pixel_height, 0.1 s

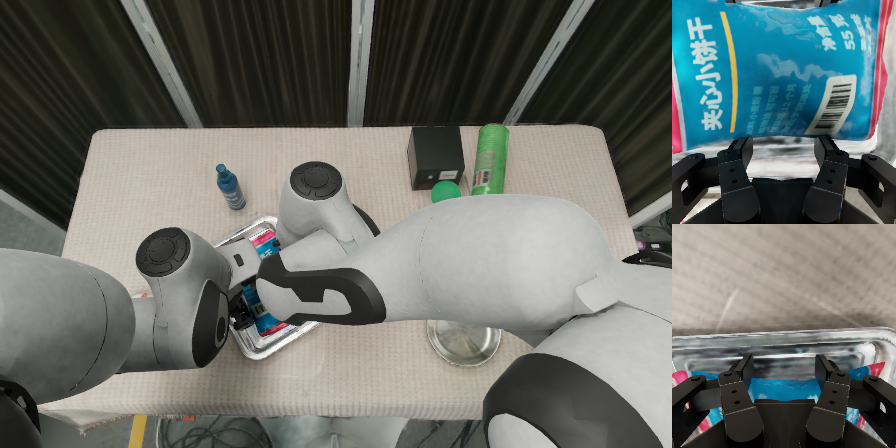R -84 838 254, -17 98 -8, 47 1 -88, 55. L -186 846 193, 9 100 3, 48 -2 -87, 55. Camera 871, 0 92 39, 100 0 0

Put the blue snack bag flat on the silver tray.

R301269032499499500499 L234303029502501500501
